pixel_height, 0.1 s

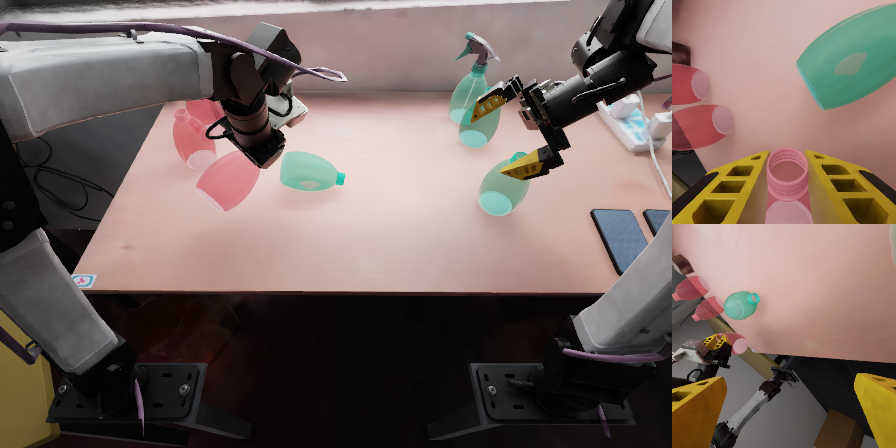R 248 359 419, -71 71 5, 57 61 -55, 94. L -146 409 464, -12 88 45, 72 39 -57, 24. Camera 545, -1 81 59, 100 1 0

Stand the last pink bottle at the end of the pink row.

R483134200529481502501 L252134161516502479495
